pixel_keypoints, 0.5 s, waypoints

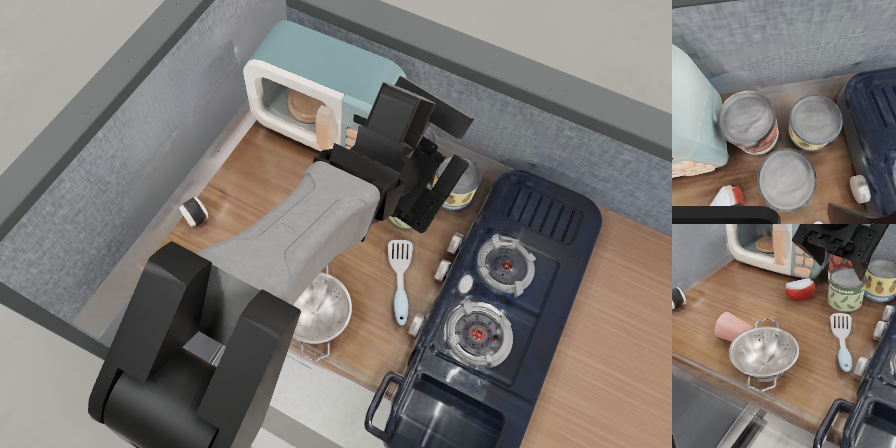R 87 -38 757, 40 -14 90, 79 56 -26, 74. Camera 757, 0 -42 -91

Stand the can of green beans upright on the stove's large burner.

R544480593545438579599491581
